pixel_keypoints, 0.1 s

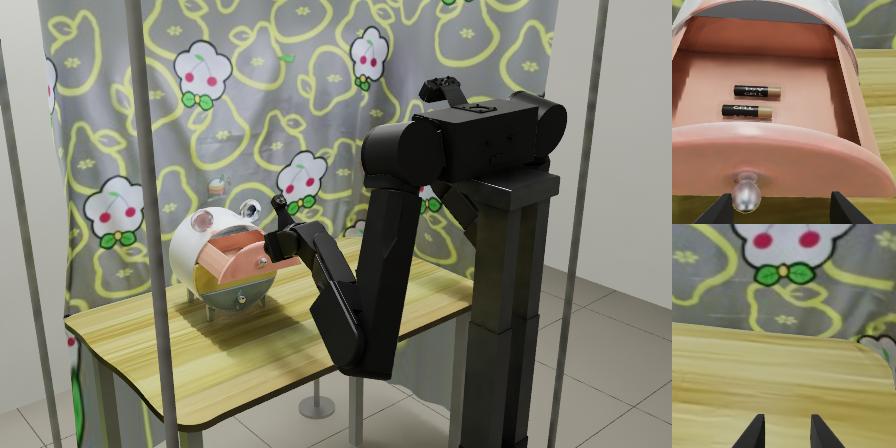R 140 -123 2040, -65 16 74, 70 -25 67, 20. L -139 51 1696, -47 14 87, 83 -26 49, 41. Camera 878, 0 -94 -34

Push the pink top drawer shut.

R582420500545436499556431501 L461541499451545500425556497
